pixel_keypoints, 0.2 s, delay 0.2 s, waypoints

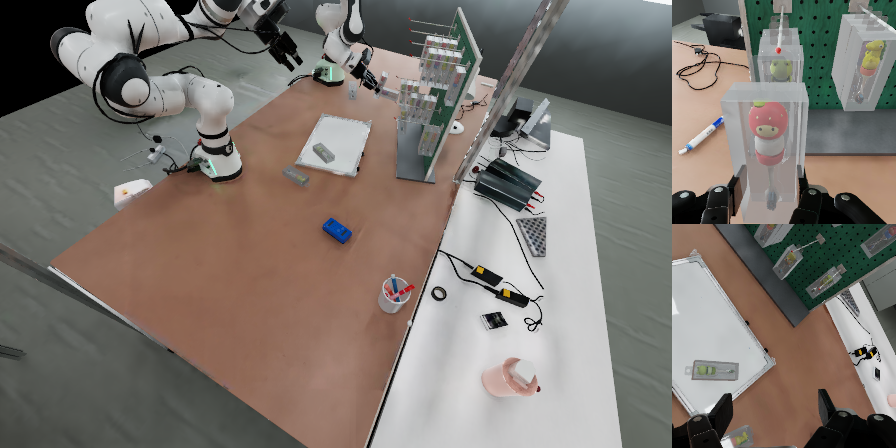R -146 -582 988, 64 57 52, 50 20 -84, 76. L 224 -723 1423, 79 46 40, -17 79 -59, 46. Camera 876, 6 -60 -80

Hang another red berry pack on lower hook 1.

R436221500457270495466261505 L529276495545300502546297486
